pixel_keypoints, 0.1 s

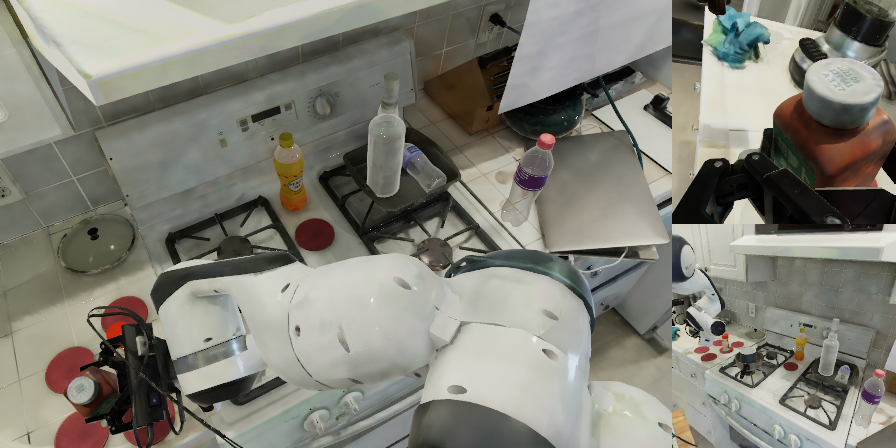R -384 265 795, -92 33 20, -26 -91 31, 71. Camera 959, 0 -61 -79

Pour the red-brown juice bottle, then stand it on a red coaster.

R289737514226796517226747511
